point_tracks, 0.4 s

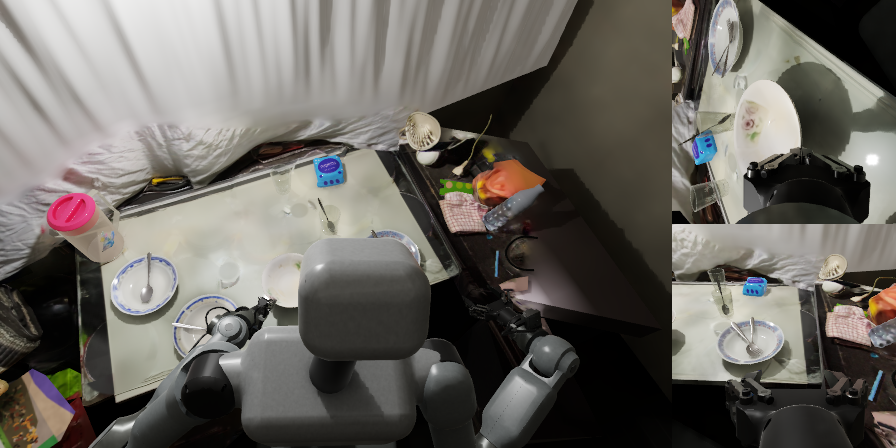R 425 207 1223, -32 -36 88, 92 -34 20, 89. L -203 257 1343, 32 -13 94, -37 90 25, 3. Camera 1372, 3 -51 -86
0: (502.8, 313.7, 1.118)
1: (460.3, 298.6, 1.212)
2: (490.8, 285.3, 1.234)
10: (257.4, 313.2, 1.231)
11: (274.3, 303.9, 1.346)
12: (276.5, 298.1, 1.341)

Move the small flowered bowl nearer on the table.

10: (257.6, 312.0, 1.228)
11: (274.7, 301.8, 1.343)
12: (276.7, 296.8, 1.337)
